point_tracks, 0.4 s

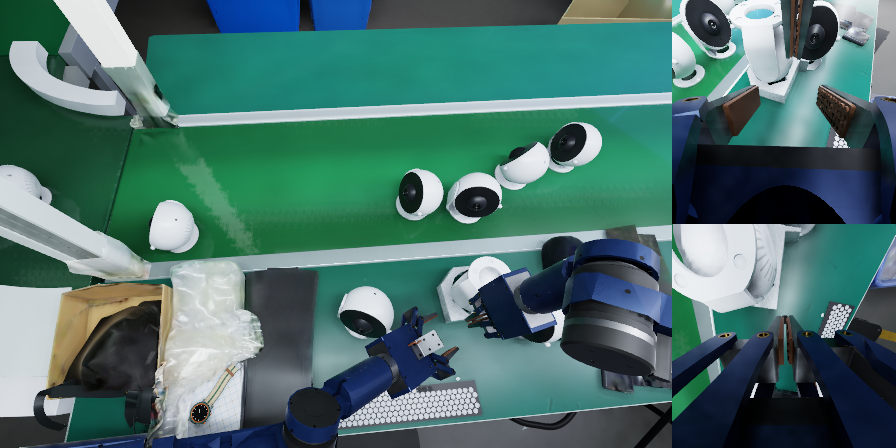R 254 177 616, -3 42 91, 29 87 -40, 3. L 195 203 623, 67 -4 74, 45 81 -37, 59. Camera 780, 1 -40 -92
0: (507.1, 307.6, 0.508)
1: (471.9, 314.6, 0.621)
2: (477.5, 326.8, 0.612)
10: (407.8, 354.7, 0.534)
11: (453.7, 354.1, 0.608)
12: (429.5, 314.2, 0.637)

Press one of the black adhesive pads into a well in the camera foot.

0: (514.7, 299.3, 0.502)
1: (477.9, 308.4, 0.615)
2: (483.2, 319.5, 0.607)
10: (414.3, 345.0, 0.536)
11: (460.0, 345.3, 0.609)
12: (434.8, 305.4, 0.639)
